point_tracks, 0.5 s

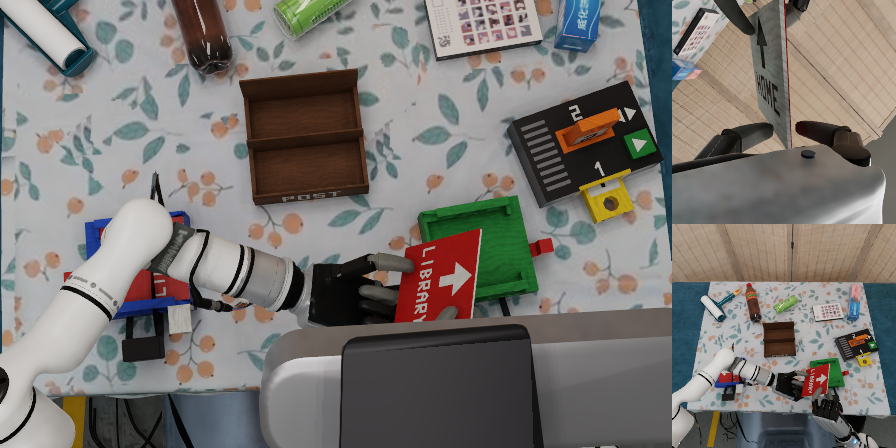R 128 88 840, -12 -96 24, -70 -9 -71, 19, tips -9 81 126, -7 125 133, -14 92 79, -32 91 75, -51 96 71. L 90 50 923, 84 -44 -30, 52 55 65, 3, tips -4 82 131, -2 112 137, 8 87 85, 26 89 81, 44 95 78. Camera 1102, 0 -19 -98
0: (480.3, 430.7, 0.811)
1: (472.9, 310.8, 0.854)
2: (450.2, 310.0, 0.826)
3: (-0.009, 0.081, 0.126)
4: (-0.007, 0.125, 0.133)
5: (-0.014, 0.092, 0.079)
6: (-0.032, 0.091, 0.075)
7: (-0.051, 0.096, 0.071)
10: (326.6, 312.3, 0.959)
11: (421.1, 273.5, 0.930)
12: (411.7, 263.0, 0.915)
13: (-0.004, 0.082, 0.131)
14: (-0.002, 0.112, 0.137)
15: (0.008, 0.087, 0.085)
16: (0.026, 0.089, 0.081)
17: (0.044, 0.095, 0.078)

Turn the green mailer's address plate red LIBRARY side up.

0: (487.3, 449.1, 0.803)
1: (492.7, 334.6, 0.877)
2: (446.6, 323.8, 0.817)
3: (-0.009, 0.066, 0.129)
4: (-0.008, 0.140, 0.137)
10: (319.7, 309.3, 0.962)
11: (414.4, 270.0, 0.939)
12: (407.3, 261.3, 0.925)
